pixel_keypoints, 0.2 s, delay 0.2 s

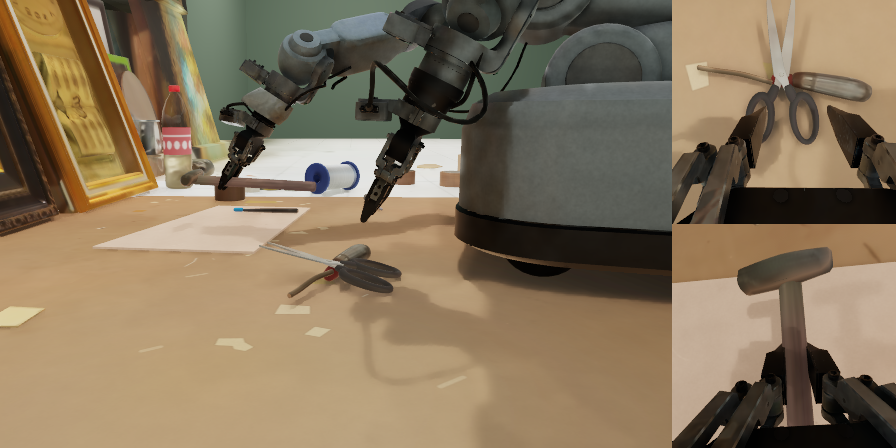R -225 -79 1090, -54 83 12, 19 -2 98, 17. L 45 -17 723, -44 85 29, 25 -19 95, 54. Camera 215, 0 -98 -19

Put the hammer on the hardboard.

R394370466359446463363448448 L580380486542495488530512480
